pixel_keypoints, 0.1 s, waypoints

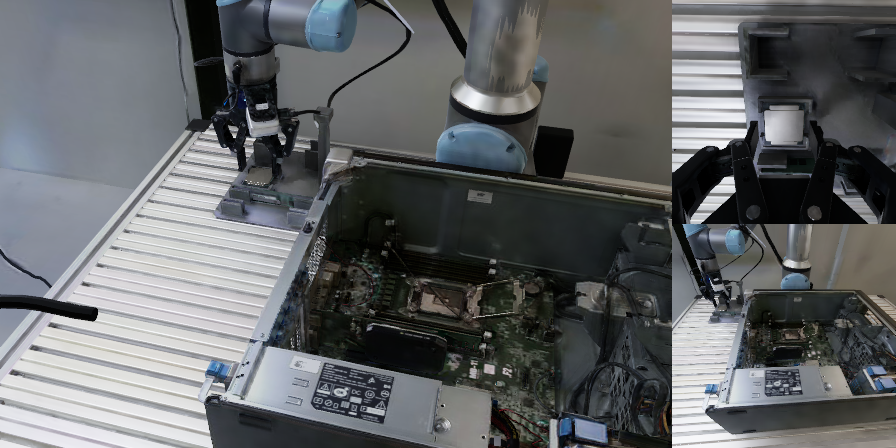R -129 -95 1072, -1 77 63, 97 16 -18, 55. Camera 639, 0 -77 -63

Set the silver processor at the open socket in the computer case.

R418325503402414504447425503
